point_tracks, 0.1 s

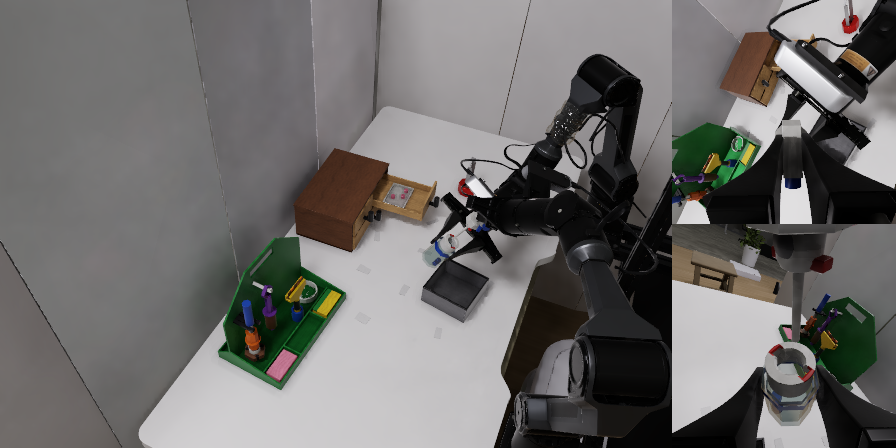R 212 46 1167, -79 56 -26, -60 -78 17, 40. L 267 -15 1057, -33 -2 94, 90 29 32, 14. Camera 1046, 0 -70 -71
0: (489.2, 213.8, 1.198)
1: (454.4, 259.9, 1.162)
2: (434.9, 235.7, 1.172)
10: (530.1, 216.0, 0.943)
11: (494.6, 218.1, 1.062)
12: (478.9, 212.4, 1.051)

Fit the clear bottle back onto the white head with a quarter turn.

0: (488.8, 213.3, 1.195)
1: (452.0, 256.8, 1.159)
2: (436.0, 236.7, 1.168)
10: (530.0, 216.1, 0.944)
11: (491.3, 216.9, 1.060)
12: (482.1, 213.6, 1.053)
